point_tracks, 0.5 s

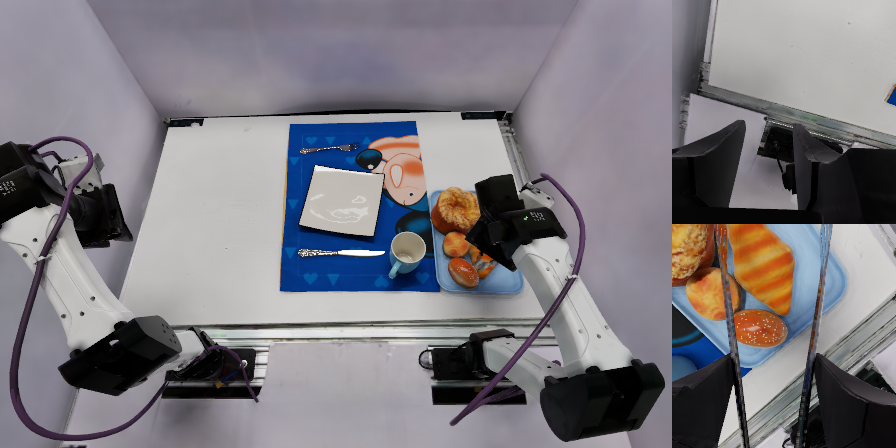R 344 58 786, 43 8 90, 73 56 -39, 62. L -424 25 691, -9 8 99, 96 -25 11, 39. Camera 898, -2 -48 -88
0: (491.1, 249.2, 0.678)
1: (476.6, 239.4, 0.803)
2: (510.3, 261.5, 0.770)
10: (77.0, 233.5, 0.572)
11: (131.7, 233.1, 0.694)
12: (100.4, 240.7, 0.688)

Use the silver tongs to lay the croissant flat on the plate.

0: (491.1, 247.4, 0.674)
1: (473.1, 238.6, 0.800)
2: (507.3, 260.1, 0.770)
10: (77.0, 233.4, 0.572)
11: (132.0, 233.0, 0.694)
12: (100.2, 240.7, 0.688)
